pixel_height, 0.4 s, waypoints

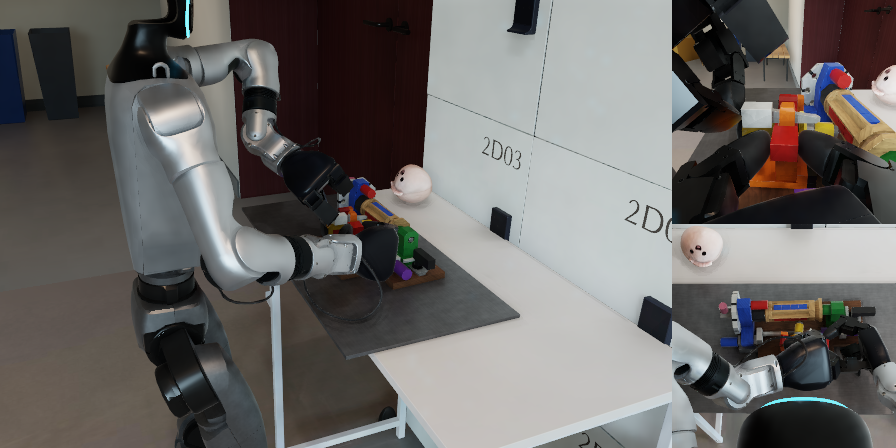R 38 434 963, -33 6 94, 94 -2 33, 17, tips -14 74 125, -15 99 124, -50 44 59. L -5 422 975, 46 87 16, 31 2 -95, 0, tips 5 81 118, 7 87 124, 46 41 54. Camera 514, 0 40 92, 100 -1 0

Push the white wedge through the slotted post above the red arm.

R356230081501498501483i500500500m500500500 L327219096501498498500m500500500
